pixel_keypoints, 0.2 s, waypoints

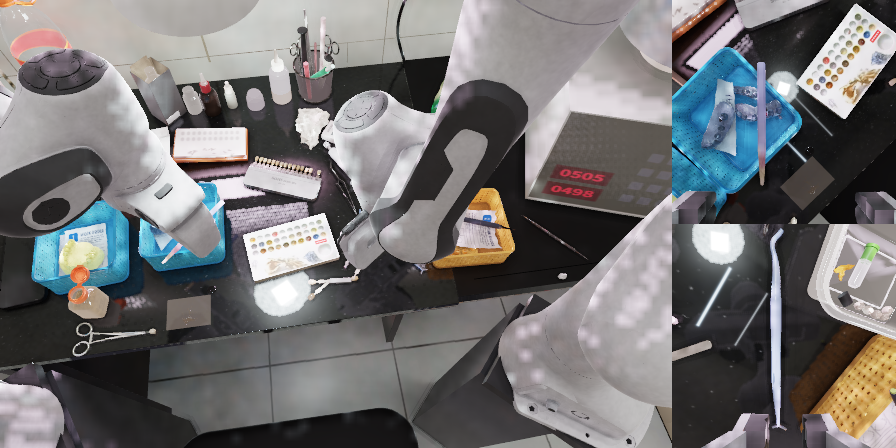R 112 20 751, 30 54 79, 73 -66 17, 18. L -237 3 645, 1 49 87, 81 51 -30, 77. Camera 728, -1 -48 -88

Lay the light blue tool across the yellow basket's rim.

R550470541556543536573518537 L301430500360530499311476501
